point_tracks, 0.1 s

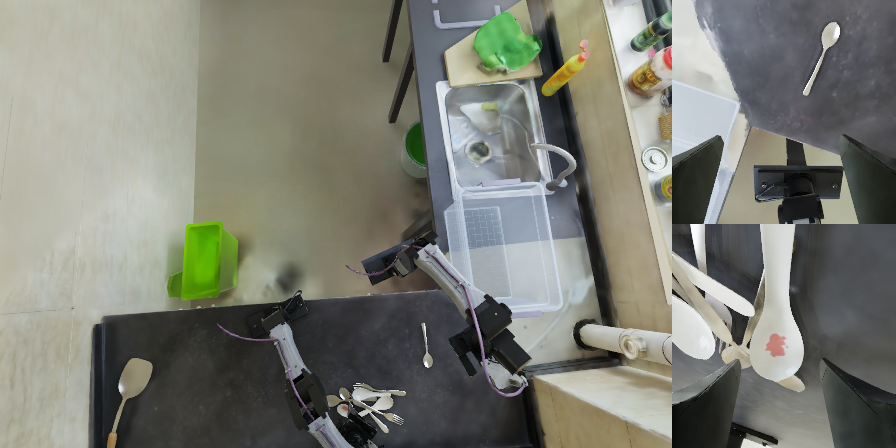R 35 640 1230, 9 -6 99, -56 82 10, 60. L 372 321 1012, 19 57 80, -90 42 -8, 87. Camera 1348, 0 -17 -99
0: (344.2, 438.9, 1.110)
1: (353.2, 406.7, 1.226)
2: (339.8, 425.2, 1.234)
10: (476.3, 325.6, 0.916)
11: (454.5, 349.8, 1.007)
12: (488.6, 332.4, 1.016)

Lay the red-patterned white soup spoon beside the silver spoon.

0: (344.0, 437.1, 1.123)
1: (353.3, 404.3, 1.237)
2: (340.3, 422.6, 1.247)
10: (476.4, 325.6, 0.916)
11: (454.5, 349.9, 1.007)
12: (488.6, 332.4, 1.016)
